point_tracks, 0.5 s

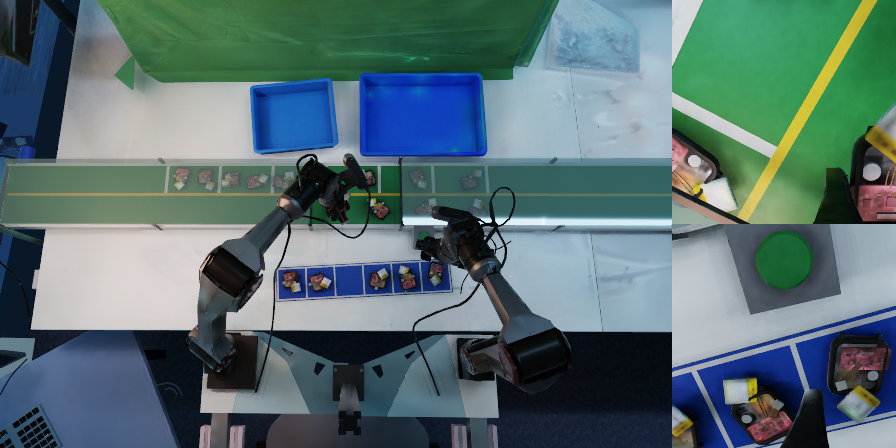R 249 77 1148, 3 25 97, 97 21 -8, 57. L -1 -52 1188, 15 18 97, 46 86 -23, 37. Camera 1231, -2 -24 -97
0: (452.6, 246.1, 1.032)
1: (425.9, 253.2, 1.151)
2: (458.6, 260.5, 1.144)
10: (327.3, 190.7, 1.071)
11: (341.2, 212.8, 1.181)
12: (330.2, 192.8, 1.194)

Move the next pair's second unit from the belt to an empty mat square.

0: (452.6, 246.1, 1.032)
1: (425.7, 253.2, 1.151)
2: (458.8, 260.5, 1.144)
10: (333.9, 216.9, 1.055)
11: (344.1, 230.5, 1.170)
12: (337.1, 221.1, 1.175)
